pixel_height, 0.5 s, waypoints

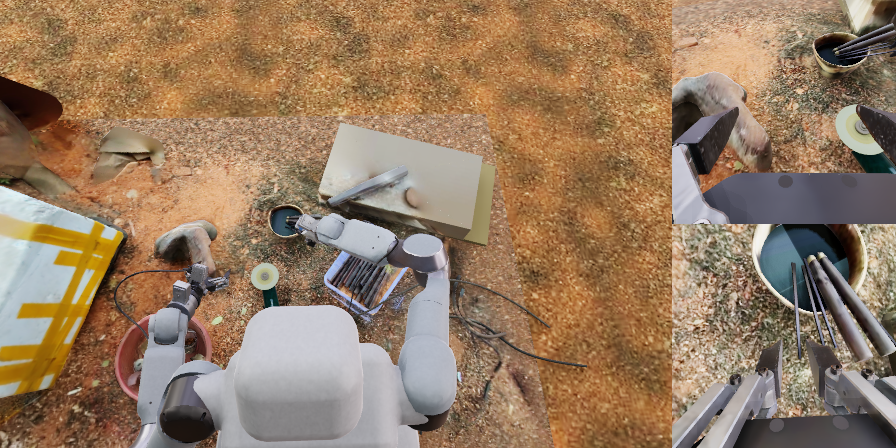R -81 1465 575, -29 91 29, 42 -15 90, 23. L -376 1340 422, 20 60 78, 97 1 -25, 101. Camera 1569, 1 92 39, 100 -1 0

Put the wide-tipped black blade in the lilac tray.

R308235093501500499499
